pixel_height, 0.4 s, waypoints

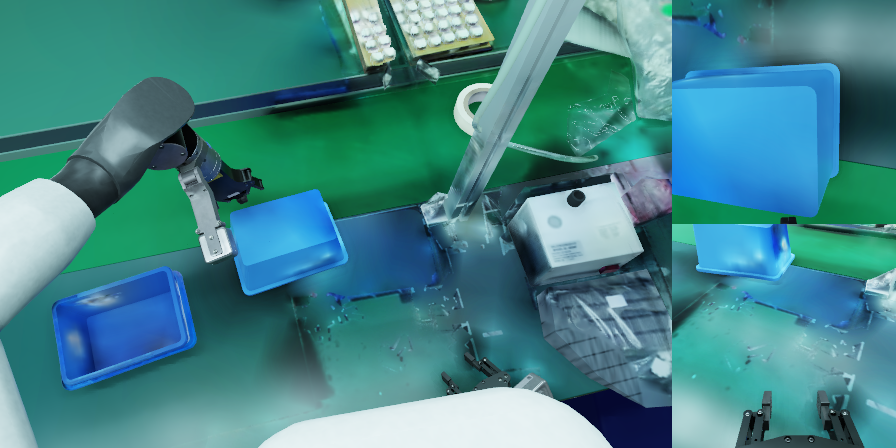R 201 802 130, -55 41 73, 80 0 60, 44. L -166 745 418, 23 96 15, -92 26 -29, 0. Camera 833, 0 90 44, 100 0 0

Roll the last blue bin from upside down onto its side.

R452364043500498500501 L242203081500500500500
